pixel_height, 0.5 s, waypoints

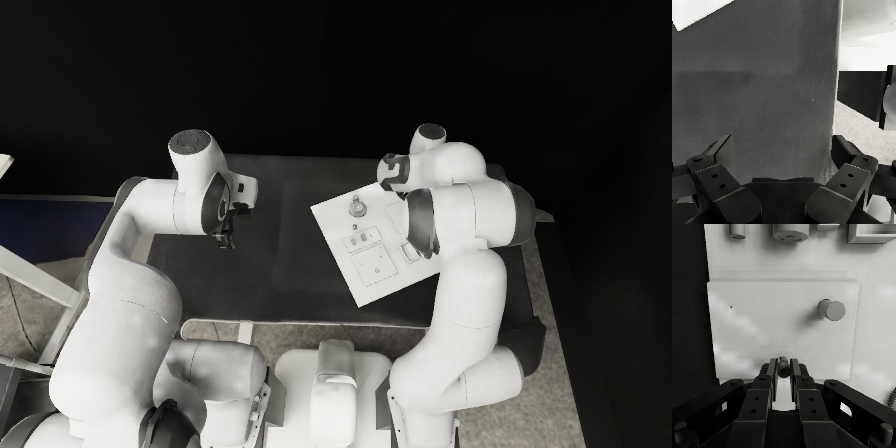R 253 1113 709, 0 100 0, -91 0 -40, 12. L -245 859 458, 0 100 1, -3 1 -100, 85. Camera 1177, 1 88 48, 100 -1 0

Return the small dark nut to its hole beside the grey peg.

R411199058500500500488
